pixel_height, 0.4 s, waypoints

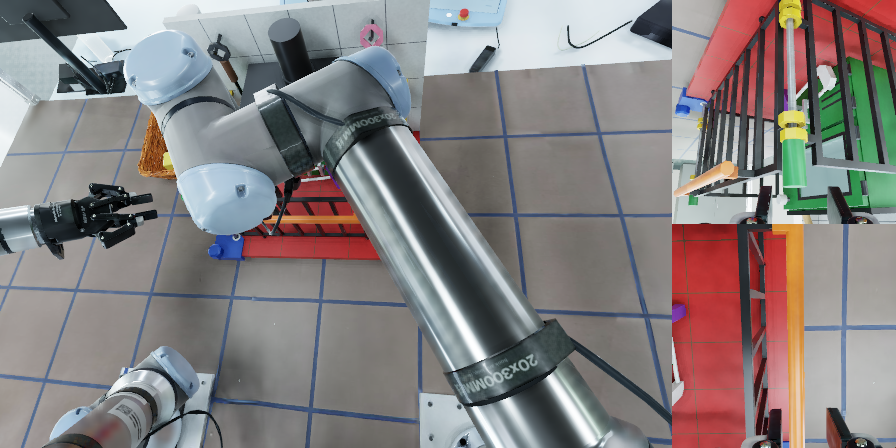R -195 531 272, 0 100 2, -7 2 -100, 30. L -469 571 304, 78 49 39, -44 -2 90, 37. Camera 895, -15 91 38, 99 16 0

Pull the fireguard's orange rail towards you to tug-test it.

done
